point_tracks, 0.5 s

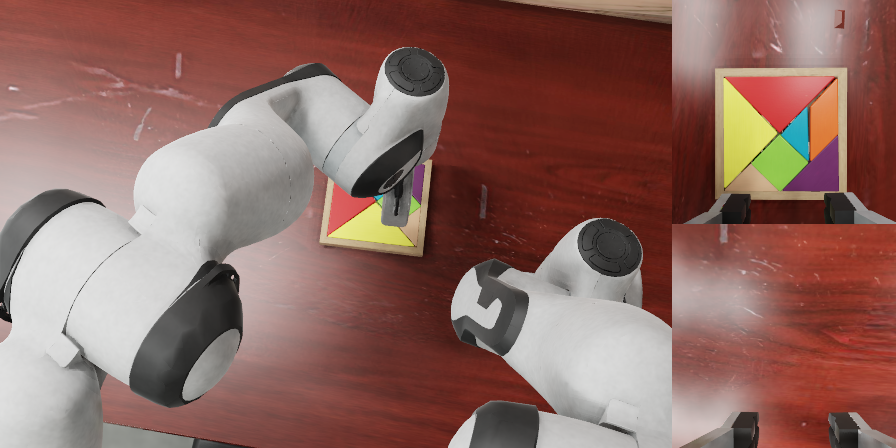R 289 118 1151, 0 33 94, 99 10 -4, 39. L 89 -76 1201, 0 34 94, 12 -93 34, 40. Camera 1226, 0 -33 -94
0: (569.4, 286.9, 1.038)
1: (524.6, 307.3, 1.152)
2: (567.9, 312.0, 1.150)
10: (404.4, 134.7, 1.088)
11: (400.1, 152.5, 1.211)
12: (396.2, 190.7, 1.191)

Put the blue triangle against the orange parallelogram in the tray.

done
